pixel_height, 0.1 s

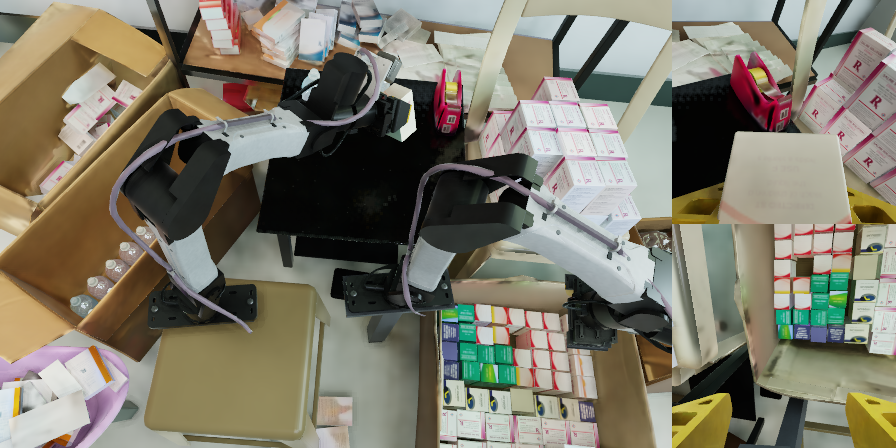R 426 767 191, 15 97 19, -7 20 -98, 59. L 135 711 571, 74 44 51, 66 -34 -66, 38. Camera 1202, 3 91 41, 100 -3 0

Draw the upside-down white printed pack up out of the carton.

R577331401494500507501 L399101500511500508496
